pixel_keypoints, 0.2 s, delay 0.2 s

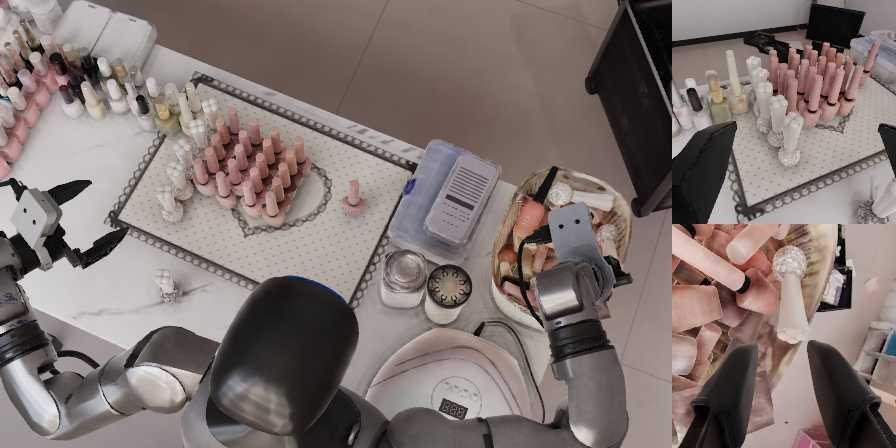R 338 57 1261, 39 -11 91, 87 -29 -41, 29. L -300 -19 1255, 75 -49 44, 64 70 -32, 82. Camera 1320, 0 -37 -93

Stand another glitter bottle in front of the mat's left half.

R750592503750576502783562502 L185548500
